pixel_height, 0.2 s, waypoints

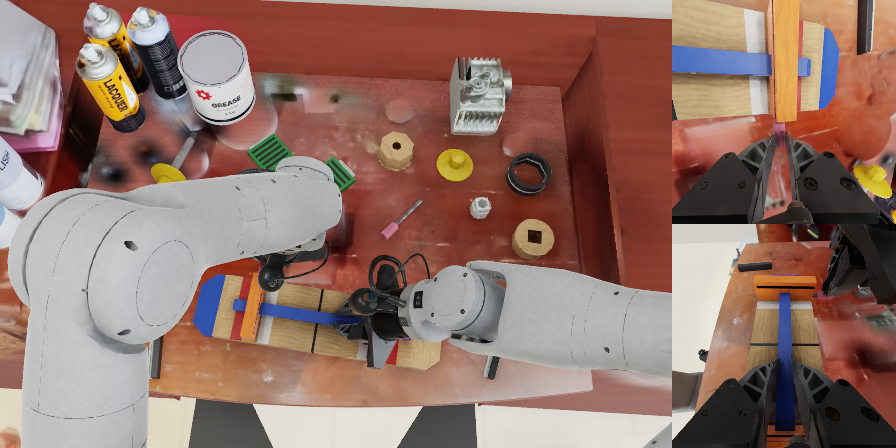R 1 928 219, -65 75 10, 16 0 99, 18. L -112 932 315, -26 96 5, -95 -27 15, 13. Camera 972, 0 93 38, 100 0 0

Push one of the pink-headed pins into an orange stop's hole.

R337321042500500500482 L265264040499500500487
